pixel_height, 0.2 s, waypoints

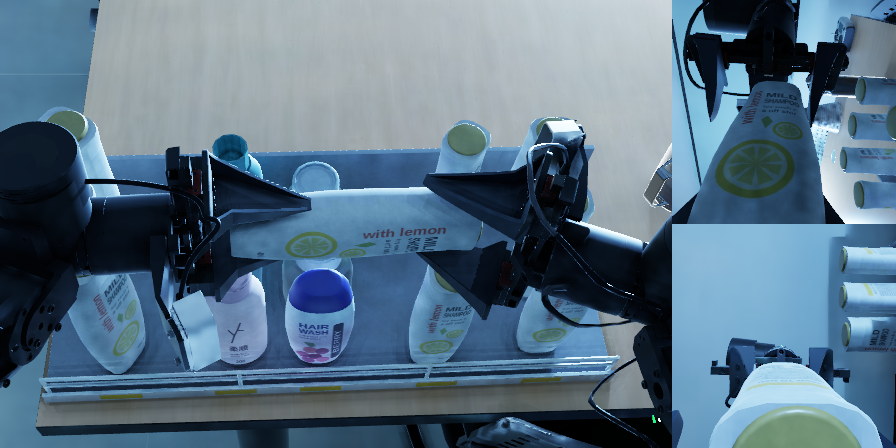R 94 531 331, -94 -1 33, -1 100 0, 80. L -11 538 328, 100 2 9, -1 100 -1, 51. Camera 872, 3 85 52, 100 -4 0

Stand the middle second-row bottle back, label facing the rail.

R434221337499501499501 L292223339501501499460
